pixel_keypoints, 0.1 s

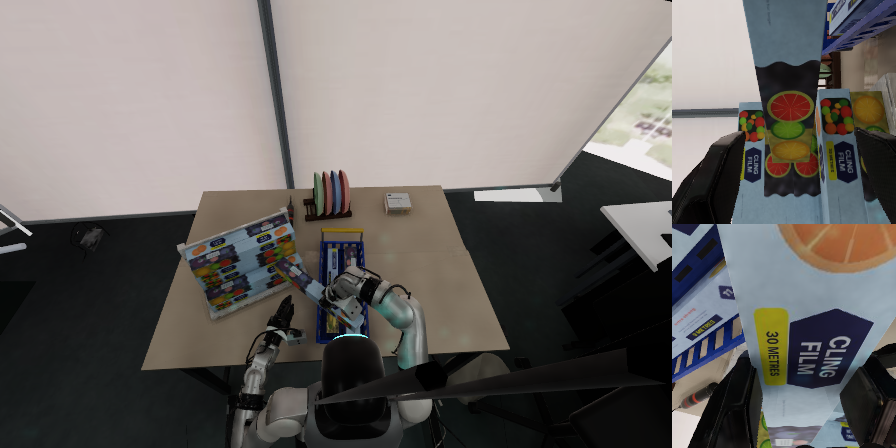R -28 229 909, -28 41 87, -62 61 -49, 37. L -139 241 916, 33 -73 59, -3 62 78, 61. Camera 1020, 2 -62 -79

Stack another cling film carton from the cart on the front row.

R500598497493603494484620498 L439673494463630494461611485
